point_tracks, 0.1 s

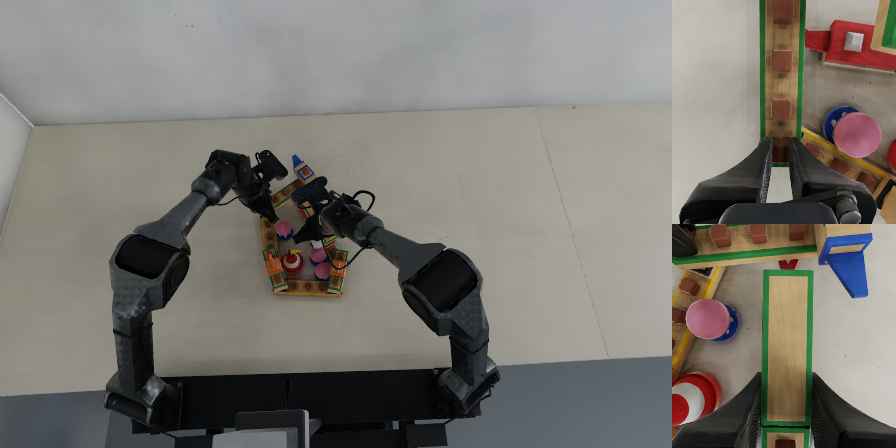R -35 0 1019, -20 8 98, 85 -49 21, 31. L -173 -46 1051, 14 29 95, 62 72 -31, 13. Camera 1013, 1 -40 -92
0: (330.9, 219.4, 0.902)
1: (311.7, 229.4, 1.013)
2: (330.5, 218.7, 1.024)
10: (247.2, 186.3, 0.938)
11: (267.6, 209.7, 1.046)
12: (259.7, 199.9, 1.057)

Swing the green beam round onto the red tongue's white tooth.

0: (326.7, 214.6, 0.900)
1: (312.3, 221.1, 1.014)
2: (319.6, 216.7, 1.019)
10: (247.8, 180.0, 0.940)
11: (267.5, 201.9, 1.050)
12: (263.3, 195.7, 1.056)
